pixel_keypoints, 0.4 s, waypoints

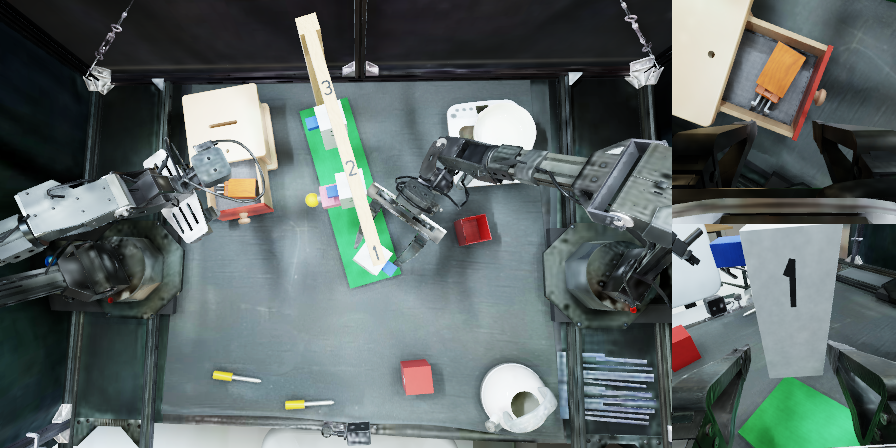R 69 56 709, -57 82 6, -81 -58 12, 63. L -233 -45 728, 26 -5 97, 51 86 -9, 48. Camera 851, -5 -11 -99

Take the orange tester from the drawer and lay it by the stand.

R583447504563551502523506504 L320441489374479487363424491
